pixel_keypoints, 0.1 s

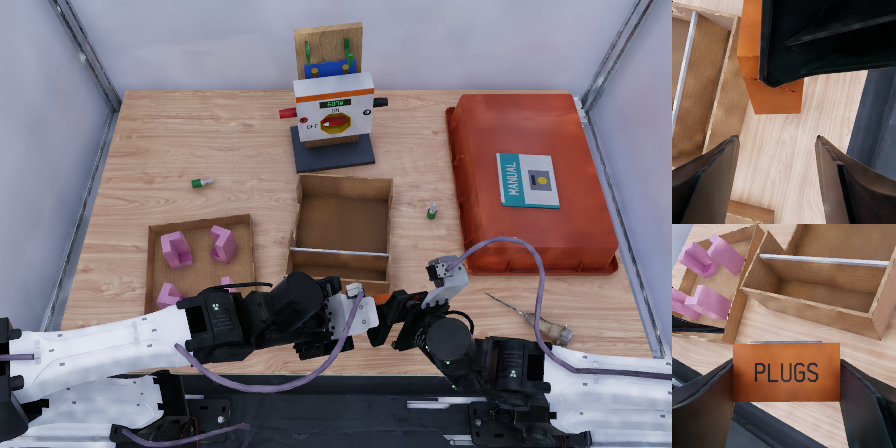R 76 135 847, -52 -53 67, 80 -4 59, 70. L -7 153 840, 67 3 74, 21 95 -23, 56. Camera 947, -1 -51 -86

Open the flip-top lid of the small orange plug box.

R593700500535626514557620486 L451651516511674513500601514
